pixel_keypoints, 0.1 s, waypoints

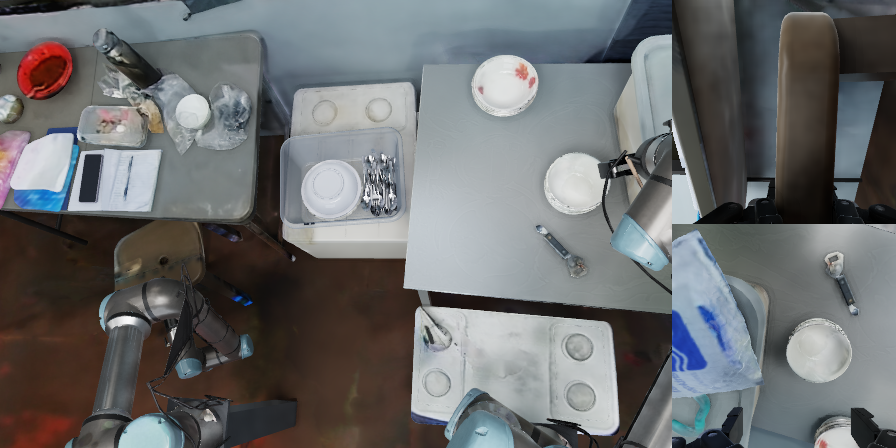R 537 -113 959, 23 -10 97, -94 23 25, 87. L -570 193 1791, -36 -87 34, 20 29 94, 37. Camera 1313, -19 -27 -94

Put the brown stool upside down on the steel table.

R823404500833394500766418500 L298628446296588461291585482
